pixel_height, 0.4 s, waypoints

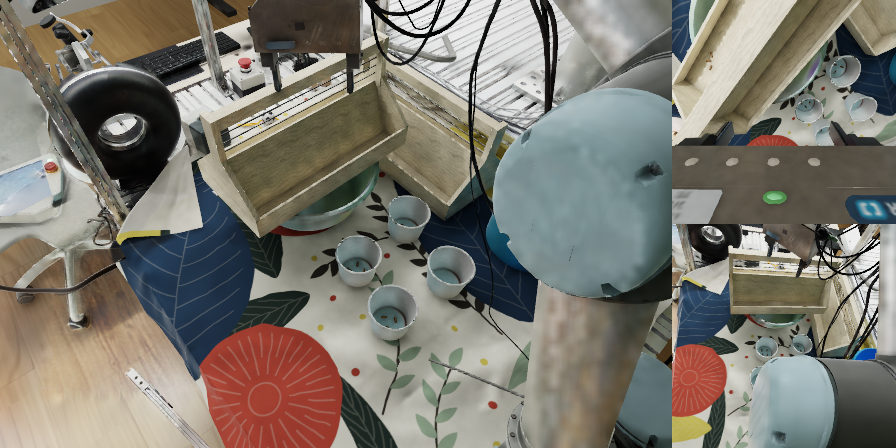R -26 374 551, 4 99 -12, 99 -6 -13, 102. Camera 705, 1 79 61, 100 -1 0

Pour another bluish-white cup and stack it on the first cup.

R312186223486421470501
